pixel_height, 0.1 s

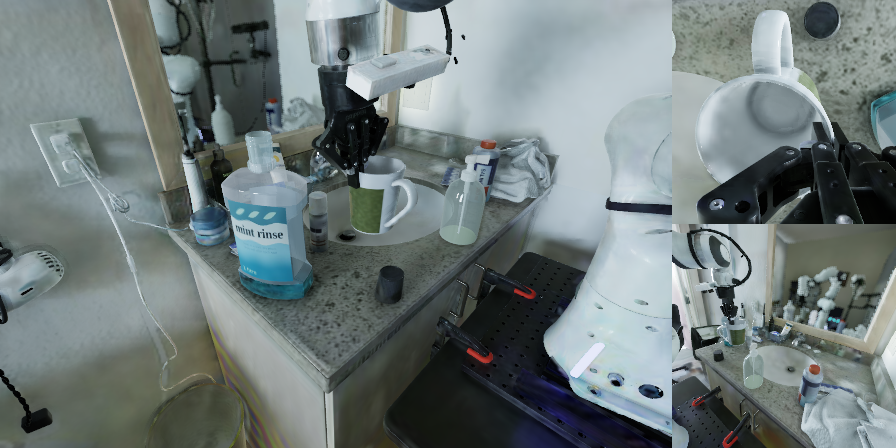R 29 195 477, 10 99 9, -76 14 -63, 6. Camera 379, -1 50 87, 100 1 0

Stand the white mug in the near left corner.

R351192184498501501494
